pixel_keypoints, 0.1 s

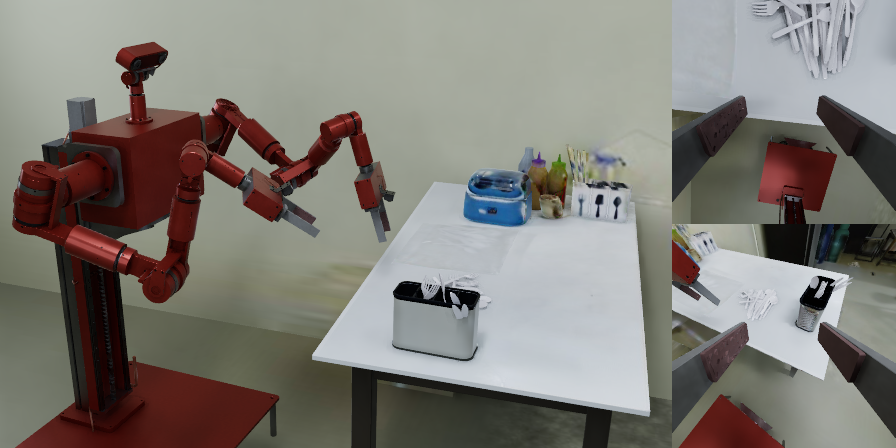R -56 1 1777, 81 51 29, 12 34 -93, 72. L 125 20 2080, 27 92 28, -20 34 -92, 71. Base. Camera 870, 0 -94 -34

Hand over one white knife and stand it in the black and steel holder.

R431459500473492498477511502 L536448500545520502550504498 B510500500
